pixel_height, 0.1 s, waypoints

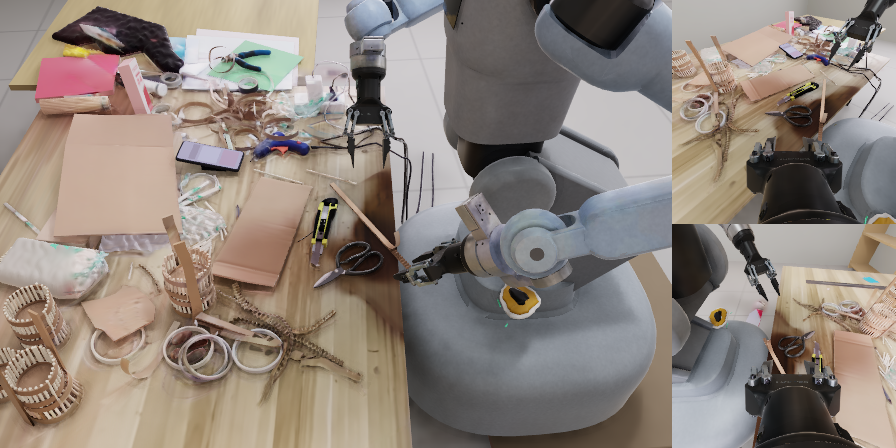R 63 830 1049, 0 71 -70, -100 -5 -4, 60. L 122 857 782, -52 71 48, 70 3 72, 52. Camera 973, 0 69 72, 100 0 0

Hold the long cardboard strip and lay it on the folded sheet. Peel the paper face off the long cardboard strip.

R374178127502481499490 L412265096500510497489
